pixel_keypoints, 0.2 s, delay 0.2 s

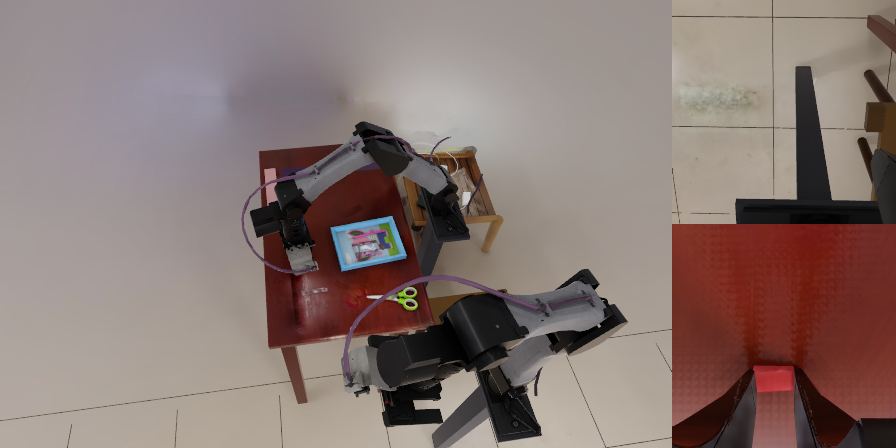R -119 47 1260, 0 56 83, -95 26 -18, 16. L 112 283 752, -43 58 70, -14 -80 58, 86. Camera 1076, 0 -57 -82

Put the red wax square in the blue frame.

R455483490463519490454522492 L608712500559702502574801498
